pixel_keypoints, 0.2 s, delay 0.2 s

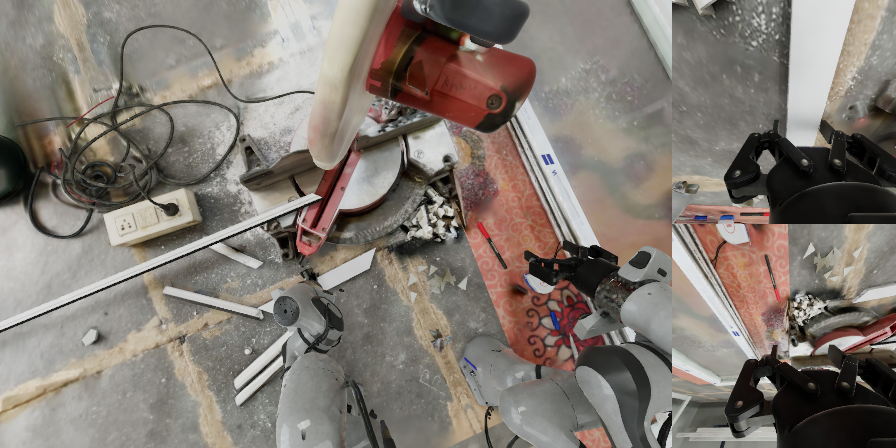R 477 58 692, -12 -34 93, -97 25 -3, 88. L -52 211 1037, 19 2 98, -45 -89 11, 76. Camera 1068, 0 -11 -99

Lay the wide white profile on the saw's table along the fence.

L477600500483582497488596503
